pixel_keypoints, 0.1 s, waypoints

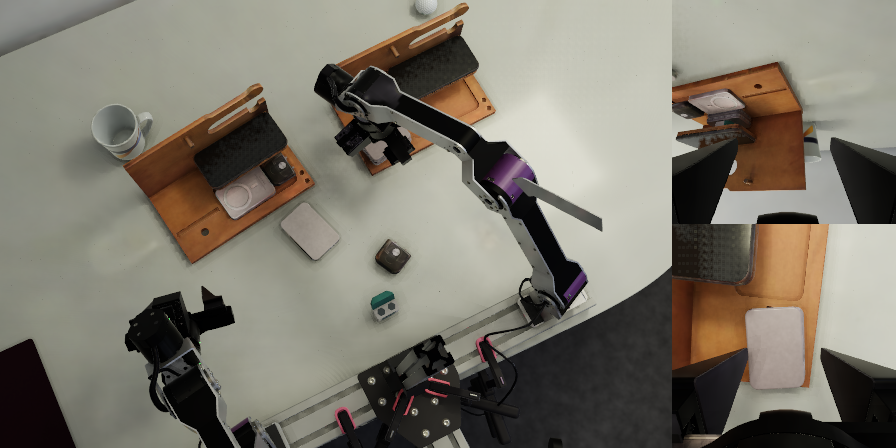R 94 -165 1422, 22 11 97, 56 80 -22, 69. L -251 121 1244, -19 -48 86, -96 26 -7, 74. Camera 1407, 0 -25 -97

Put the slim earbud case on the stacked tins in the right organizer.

R541399457551419459553479448 L347679500316623500374599501
